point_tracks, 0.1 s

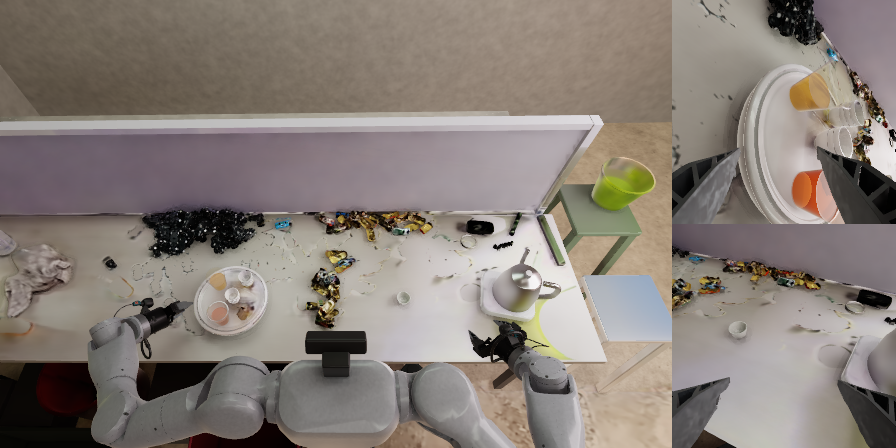R 427 300 1157, -26 -28 92, 94 -30 17, 82. L -488 280 1310, 51 -15 85, 68 -54 -50, 58. Camera 1333, -2 -57 -82
0: (510.9, 351.4, 1.046)
1: (467.9, 333.6, 1.149)
2: (498.8, 321.5, 1.166)
10: (154.3, 322.4, 1.208)
11: (193.0, 304.1, 1.290)
12: (181.2, 314.4, 1.329)

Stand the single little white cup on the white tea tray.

10: (152.9, 323.4, 1.209)
11: (191.4, 304.9, 1.293)
12: (179.7, 315.7, 1.330)
